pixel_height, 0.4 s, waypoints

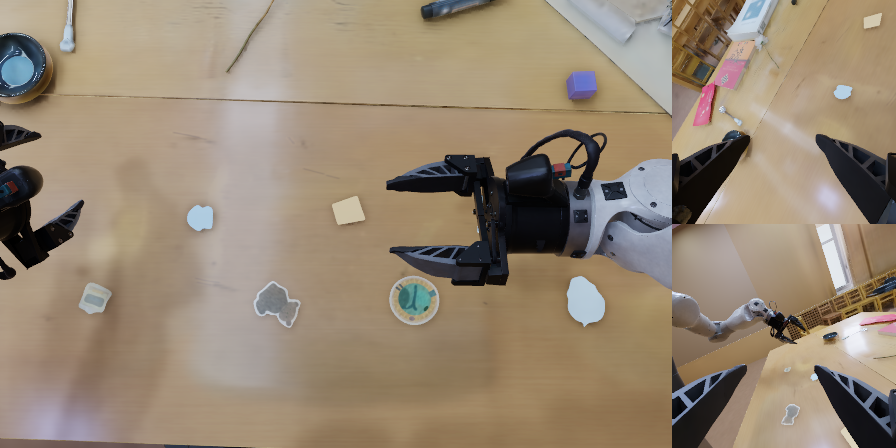R 63 651 153, -100 1 0, 1 42 91, 82. L -322 718 224, 25 80 54, 46 39 -80, 82. Camera 858, 0 97 23, 100 0 0

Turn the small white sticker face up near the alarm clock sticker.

R400222207500500500500 L077171124486545530500
